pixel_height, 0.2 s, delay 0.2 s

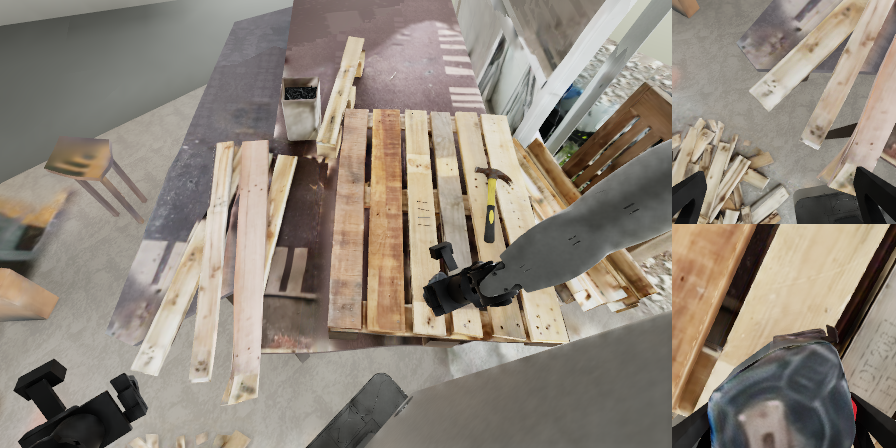R 248 750 248, -11 96 24, 92 1 38, 76. L -365 589 21, -31 82 48, 84 0 55, 90. Base. Head -42 60. Camera 913, 0 87 50, 100 0 0

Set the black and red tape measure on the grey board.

R462300160500500499460 L103401323500500500499 B500500500
